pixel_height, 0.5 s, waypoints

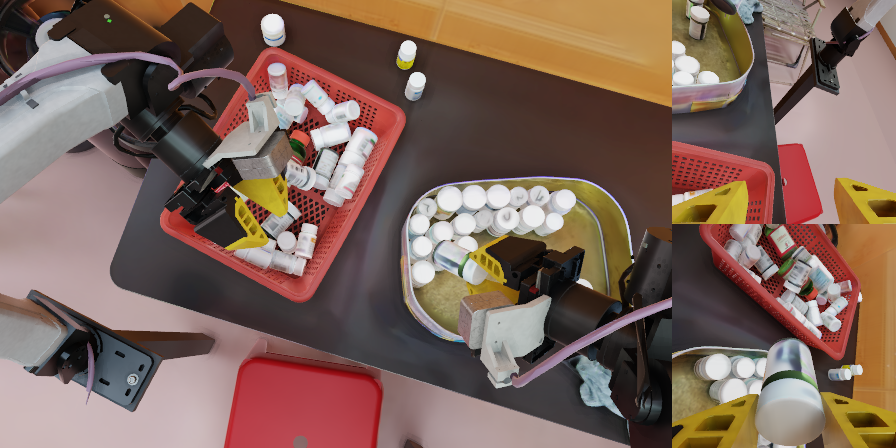R 154 555 69, -64 61 47, -2 -63 78, 29. L -68 552 120, 67 46 -59, -35 -51 -79, 44. Camera 768, 1 98 21, 100 -1 0

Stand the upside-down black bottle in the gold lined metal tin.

R523281185458517464494 L266220218498500501501
